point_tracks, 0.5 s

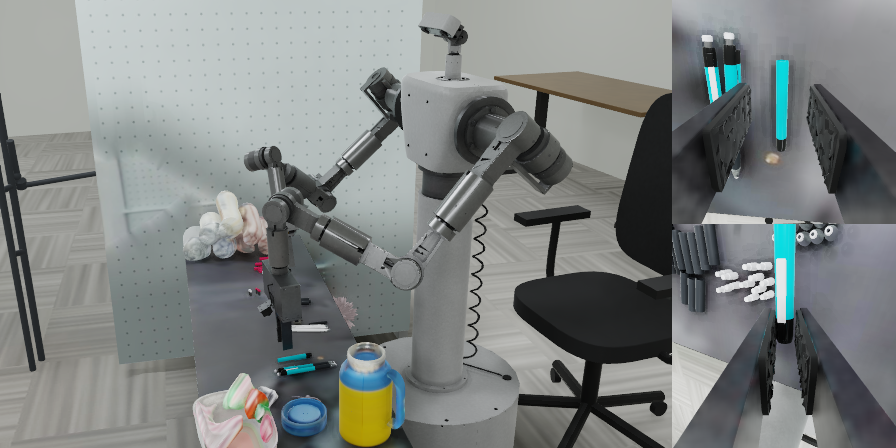R -134 112 2027, 16 99 -2, -31 7 95, 10. L -118 268 1618, 4 94 35, -34 -32 89, 31. Camera 866, 0 -94 -34
0: (283.2, 221.8, 2.029)
1: (290.9, 262.7, 2.012)
2: (288.3, 262.8, 2.041)
10: (281.6, 293.2, 1.576)
11: (281.9, 334.9, 1.641)
12: (287.9, 345.2, 1.595)

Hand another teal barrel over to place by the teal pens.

0: (278.8, 228.5, 1.925)
1: (290.8, 263.6, 1.858)
2: (289.2, 268.5, 1.880)
10: (282.0, 294.4, 1.578)
11: (282.3, 335.9, 1.643)
12: (288.4, 346.3, 1.597)
